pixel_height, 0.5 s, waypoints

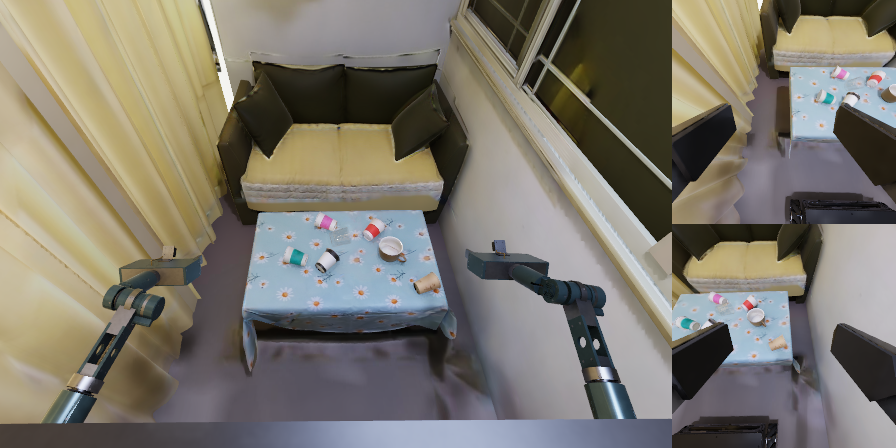R 413 728 503, 0 66 75, 100 2 -1, 80. L -416 742 490, -2 67 74, 100 0 2, 80. Base. Camera 1198, 0 77 64, 100 -1 0

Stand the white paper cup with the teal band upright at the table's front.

R484254470500500500500 L183260457500500500500 B524500500
